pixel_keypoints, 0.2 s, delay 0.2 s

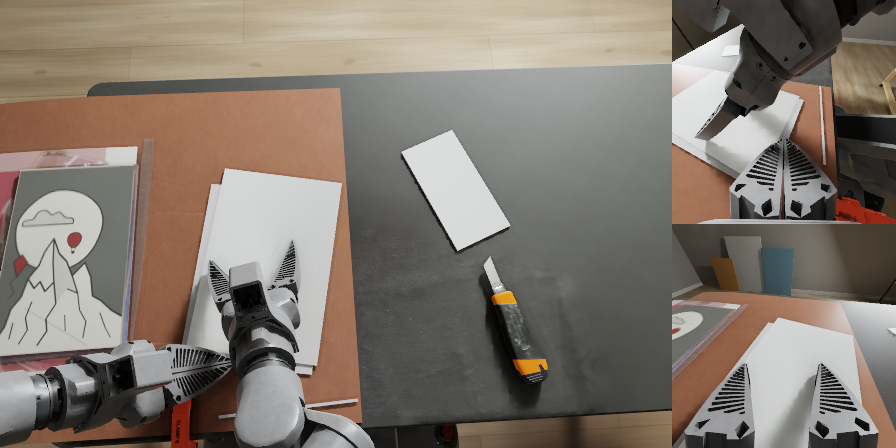R -131 54 788, -21 -49 85, 97 -24 10, 118. L -166 208 736, 61 7 79, 28 91 -29, 0. Base. Camera 785, 2 -31 -95

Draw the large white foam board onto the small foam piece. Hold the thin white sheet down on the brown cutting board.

R453598509400548508486515508 L315731503390719503387699503
